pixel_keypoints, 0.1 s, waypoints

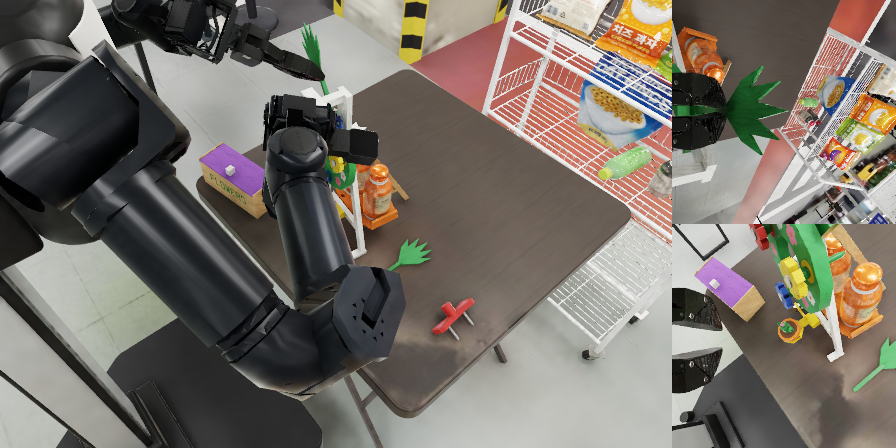R -90 -66 969, -15 33 93, -4 94 -34, 20. L -34 -283 1000, 86 28 43, 40 14 -90, 8. Camera 820, 0 -63 -78

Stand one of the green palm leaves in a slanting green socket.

R457404500453431501452464499 L427253504486290507483292500
